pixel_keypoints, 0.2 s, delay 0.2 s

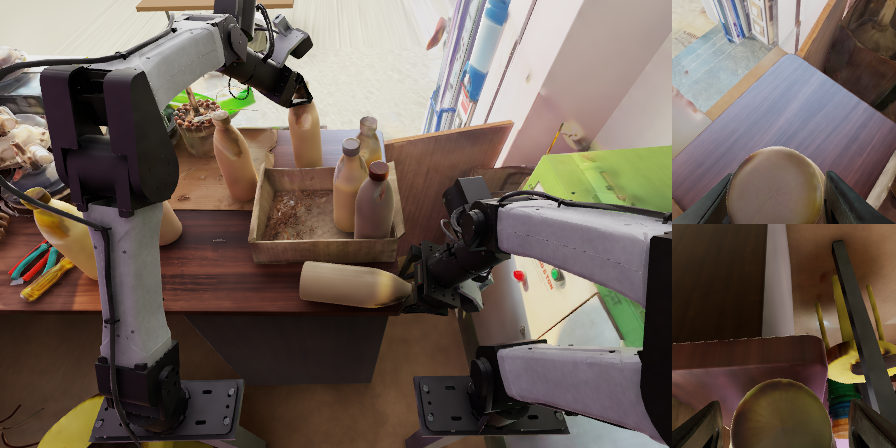R 125 120 587, -48 50 72, -11 78 -62, 62. L -74 -272 689, 58 1 82, 66 58 -48, 43. Camera 568, -2 -62 -78

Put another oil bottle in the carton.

R620558500569573497570631503 L402193320464244352458237324
